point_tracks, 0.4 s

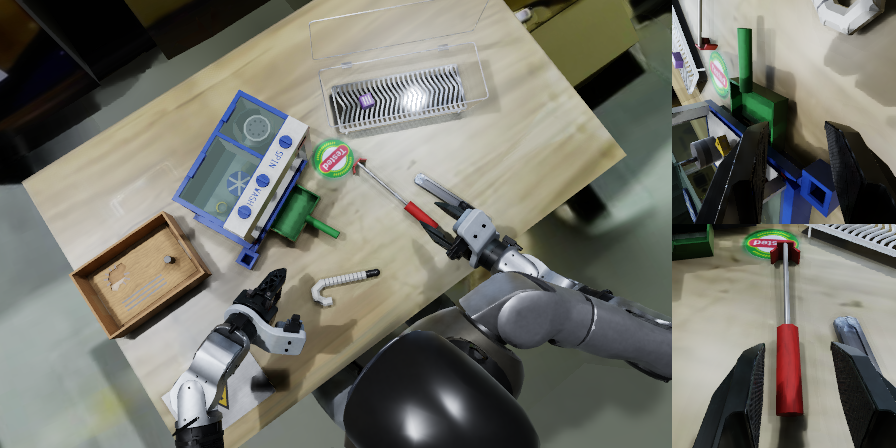R 160 -13 800, -70 -54 48, 65 -75 10, 35. L -87 93 772, 40 -52 75, -28 72 64, 30. Camera 835, 0 -16 -99
0: (493.5, 257.2, 0.743)
1: (421.6, 228.8, 0.797)
2: (442.6, 203.8, 0.803)
10: (240.4, 333.7, 0.682)
11: (278.6, 291.9, 0.788)
12: (285.0, 272.0, 0.756)

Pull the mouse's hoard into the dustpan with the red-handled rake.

0: (495.6, 261.1, 0.745)
1: (423.8, 232.9, 0.801)
2: (445.0, 208.1, 0.808)
10: (239.2, 335.3, 0.682)
11: (277.3, 293.7, 0.789)
12: (283.7, 273.0, 0.756)
